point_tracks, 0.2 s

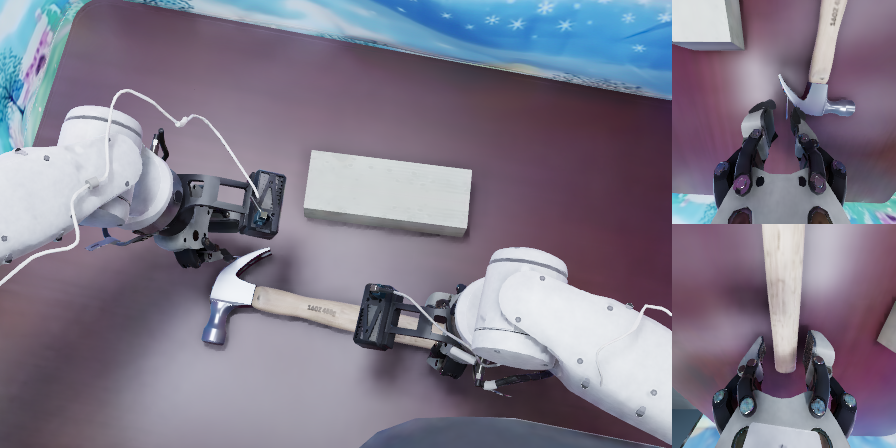R 126 136 1010, -20 23 95, 22 -94 28, 55. L -134 22 1000, 38 30 87, -11 95 -28, 19. Camera 1025, 0 -28 -96
0: (476.3, 324.7, 0.896)
1: (434.5, 367.2, 1.000)
2: (445.9, 306.7, 1.021)
10: (168.0, 210.0, 0.896)
11: (221.5, 257.6, 0.995)
12: (226.3, 226.5, 1.006)

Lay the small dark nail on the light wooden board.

0: (476.0, 324.3, 0.900)
1: (434.2, 366.6, 1.003)
2: (445.5, 306.6, 1.024)
10: (163.0, 215.4, 0.897)
11: (216.9, 262.6, 0.996)
12: (221.7, 232.1, 1.007)
